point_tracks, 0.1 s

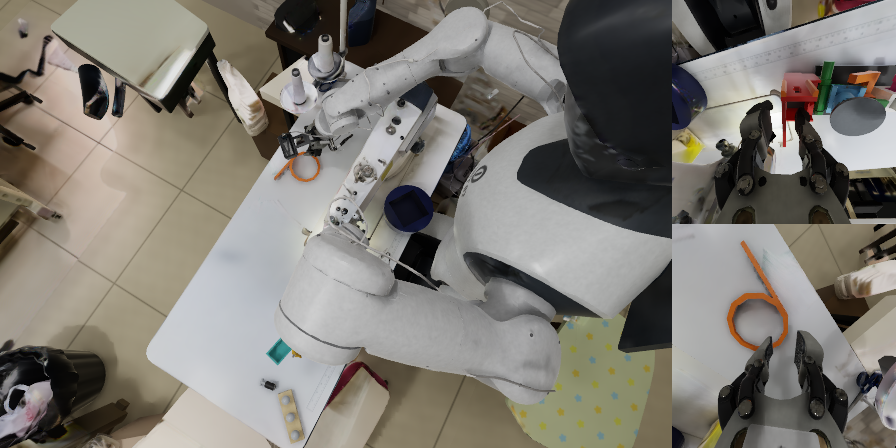R -101 -244 1039, -47 19 86, -34 -94 3, 31. L 51 139 885, 16 35 92, -66 73 -16, 28. Camera 1017, 0 -24 -97
0: (320.5, 132.6, 0.936)
1: (307.5, 156.2, 1.038)
2: (302.2, 141.5, 1.040)
10: (349.0, 264.3, 0.774)
11: (348.8, 281.2, 0.881)
12: (360.2, 268.0, 0.889)

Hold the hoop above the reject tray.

0: (320.5, 132.5, 0.935)
1: (307.5, 156.3, 1.038)
2: (302.1, 141.3, 1.040)
10: (341.3, 257.2, 0.760)
11: (344.5, 279.8, 0.861)
12: (358.0, 263.1, 0.871)
